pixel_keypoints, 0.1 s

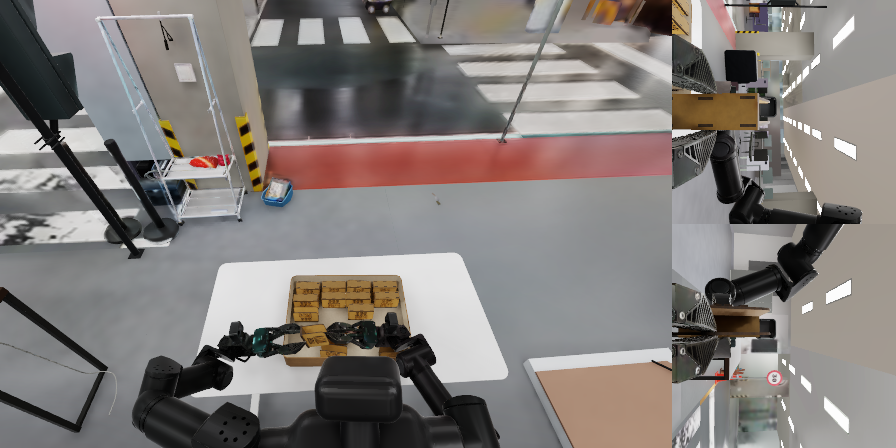R -29 360 1044, -97 -13 -20, -5 -72 69, 3. L -106 371 1031, 98 -16 -10, 5 72 -69, 34. Camera 1249, -1 -69 -72

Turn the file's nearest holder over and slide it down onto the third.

R526665500492669496491655503 L433675500468677504468660496
